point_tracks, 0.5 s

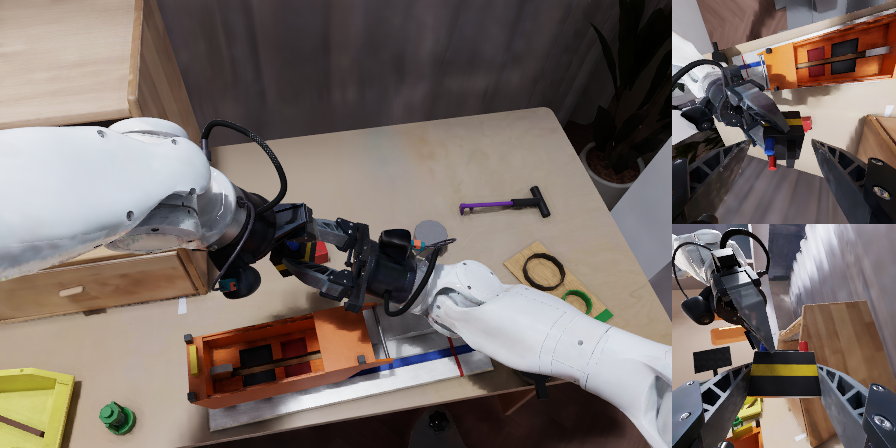R -53 31 674, -93 -30 -21, 7 -70 71, 62. L -68 23 647, 35 23 91, -93 23 30, 71. Camera 817, 0 -55 -84
0: (377.9, 272.3, 0.700)
1: (293.1, 270.6, 0.645)
2: (300.5, 225.9, 0.704)
10: (233.4, 220.1, 0.538)
11: (252.4, 249.3, 0.661)
12: (315.3, 233.6, 0.634)

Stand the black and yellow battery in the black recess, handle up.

0: (378.0, 272.4, 0.700)
1: (295.1, 258.8, 0.660)
2: (298.9, 236.3, 0.689)
10: (240.4, 223.1, 0.551)
11: (258.8, 250.8, 0.674)
12: (318.5, 236.2, 0.647)
